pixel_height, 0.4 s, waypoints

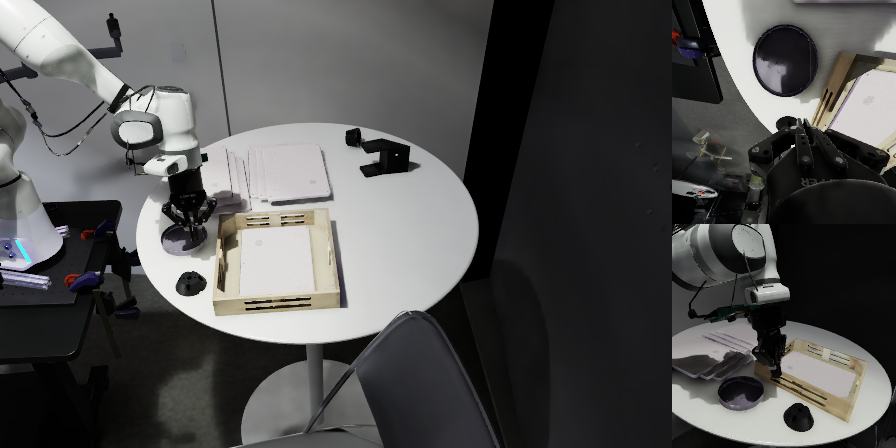R -338 923 1048, 6 95 -30, 97 1 23, 7. Camera 1006, 0 65 76, 100 0 0

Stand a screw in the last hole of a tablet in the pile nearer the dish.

R177225078525471509499
